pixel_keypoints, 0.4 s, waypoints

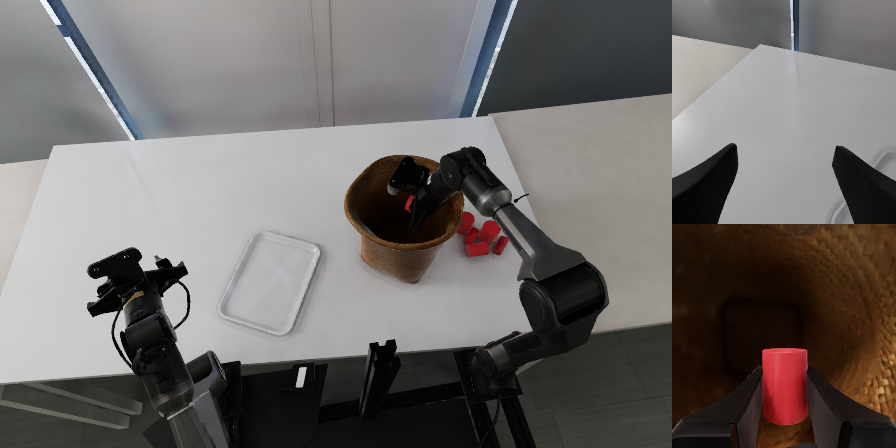R 186 -41 911, -13 27 96, 48 -83 29, 34. L -376 88 770, -47 -34 81, 86 -40 33, 79. Camera 972, -2 -53 -85

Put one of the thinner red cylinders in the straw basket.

R581475622572517603575506594 L308616500331552501274587499
